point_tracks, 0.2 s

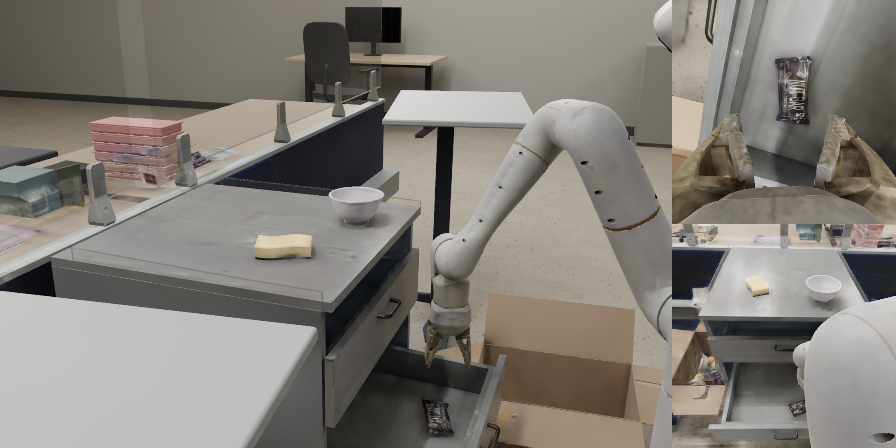R 261 327 1606, 2 95 32, -100 1 4, 79. Camera 520, -1 -95 -32
0: (449.5, 317.6, 1.568)
1: (469.1, 364.1, 1.604)
2: (426.5, 364.1, 1.608)

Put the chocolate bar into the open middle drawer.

0: (449.6, 312.3, 1.561)
1: (468.5, 359.6, 1.597)
2: (425.3, 358.9, 1.600)
